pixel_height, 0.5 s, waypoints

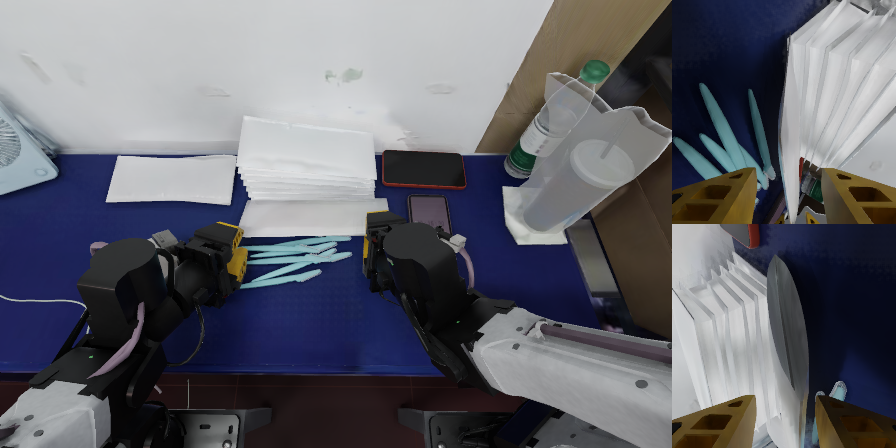R 60 482 236, -29 51 81, -3 84 -54, 29. L -150 472 208, 38 47 79, 2 -86 50, 32. Camera 539, 0 89 46, 100 0 0

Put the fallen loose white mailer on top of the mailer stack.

R377238054508502495486 L240246065500500498501
